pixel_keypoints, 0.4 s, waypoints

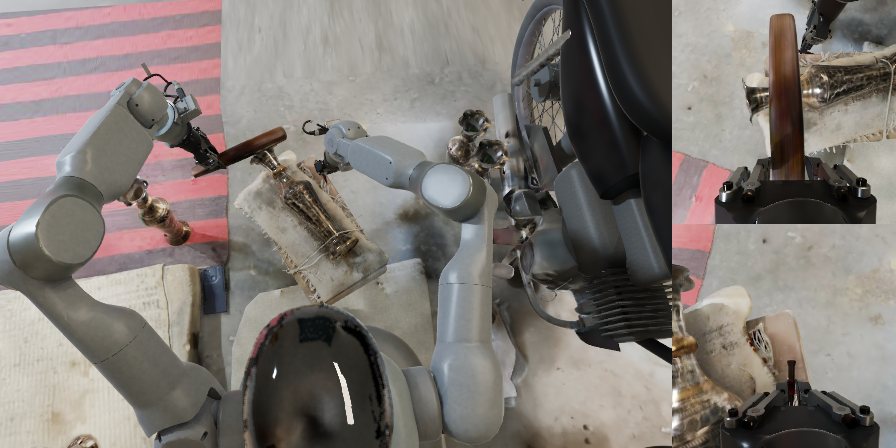R -35 -151 1338, -21 15 97, 93 -28 24, 8. L -289 -158 1109, 26 21 94, 46 83 -31, 37. Camera 1530, -1 -34 -94

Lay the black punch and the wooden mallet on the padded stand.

R497403480486422483492420481 L358379500387411505384402495
